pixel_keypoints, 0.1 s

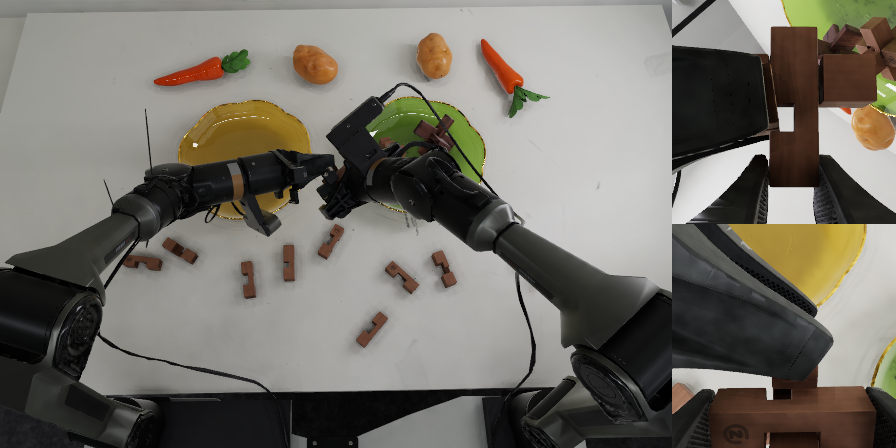R 6 -68 752, -42 -9 90, 71 -66 26, 61. L -21 -92 756, 87 -22 45, -49 -18 85, 17. Camera 850, 0 -37 -93

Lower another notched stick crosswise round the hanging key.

R549434498489444496522399489 L412432501484411492490413510
